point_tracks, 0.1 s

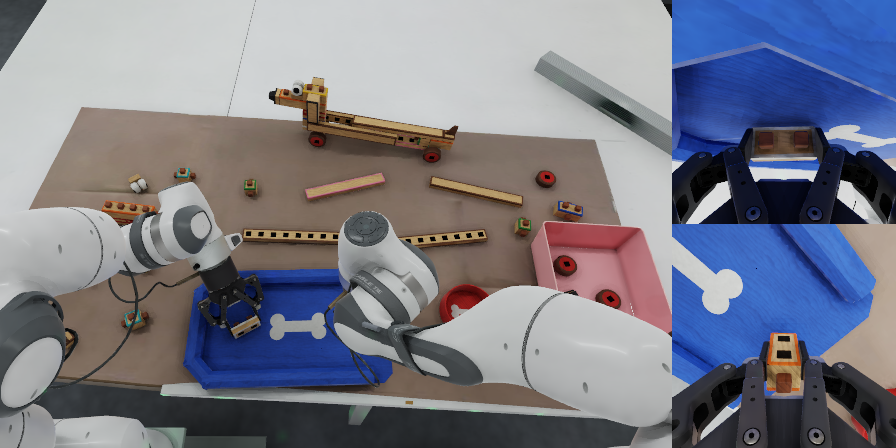R 50 185 944, 0 52 85, 70 -61 37, 32. L -207 229 969, 35 89 31, 86 -43 28, 63. Camera 975, 2 -51 -86
0: (361.4, 286.2, 0.842)
1: (350.7, 315.7, 0.935)
2: (366.7, 299.8, 0.954)
10: (222.4, 280.2, 0.932)
11: (261.7, 315.8, 0.980)
12: (228.1, 334.0, 0.957)

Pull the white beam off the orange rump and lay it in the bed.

0: (357.4, 284.3, 0.859)
1: (353.1, 309.5, 0.956)
2: (357.6, 302.2, 0.966)
10: (222.4, 280.3, 0.932)
11: (253.7, 320.2, 0.975)
12: (236.1, 329.7, 0.963)
